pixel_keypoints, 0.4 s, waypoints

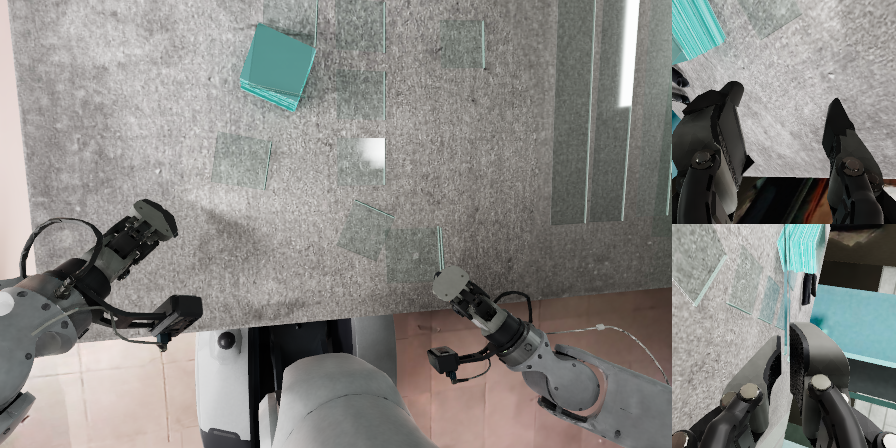R 173 88 626, -76 -65 11, -3 -12 -99, 5. L -250 4 509, 22 -51 83, -68 53 50, 47. Camera 711, 21 11 -97

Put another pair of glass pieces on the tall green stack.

R641528406575458386579455390 L248588500306524502329483497
